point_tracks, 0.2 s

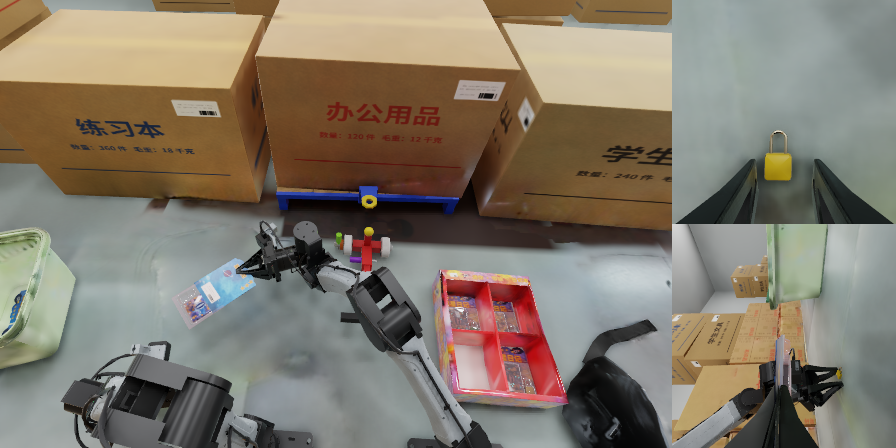R -233 114 833, -95 23 -19, -1 63 78, 2. L -394 365 787, -6 14 99, 99 -9 7, 39. Camera 863, 1 -62 -79
0: (289.3, 257.9, 0.857)
1: (241.0, 267.9, 0.825)
2: (242.8, 272.4, 0.842)
10: (141.7, 399.0, 0.669)
11: (181.0, 378.4, 0.790)
12: (155.0, 381.4, 0.785)

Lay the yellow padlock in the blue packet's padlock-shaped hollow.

0: (289.3, 257.9, 0.857)
1: (241.1, 268.0, 0.825)
2: (242.8, 272.2, 0.841)
10: (141.6, 399.3, 0.670)
11: (180.5, 379.1, 0.791)
12: (154.3, 382.0, 0.786)
